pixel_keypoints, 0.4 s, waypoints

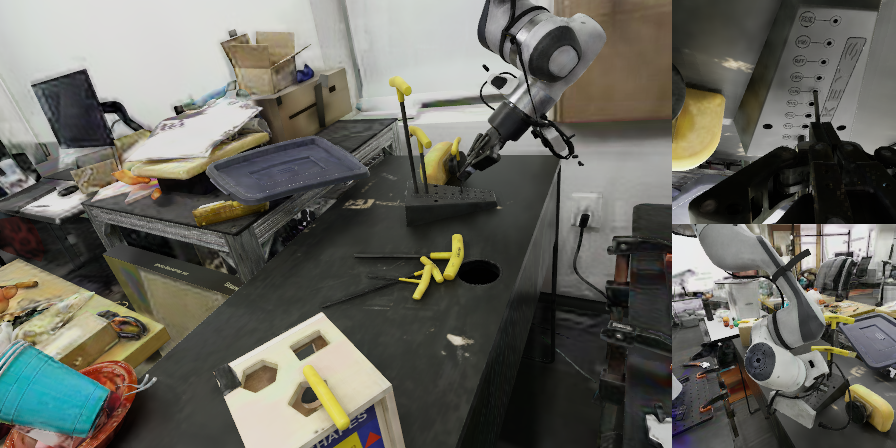R 280 -108 904, -51 71 48, -12 49 -86, 3. Camera 463, -22 -86 -47

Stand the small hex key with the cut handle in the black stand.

R664364504624428500626432506
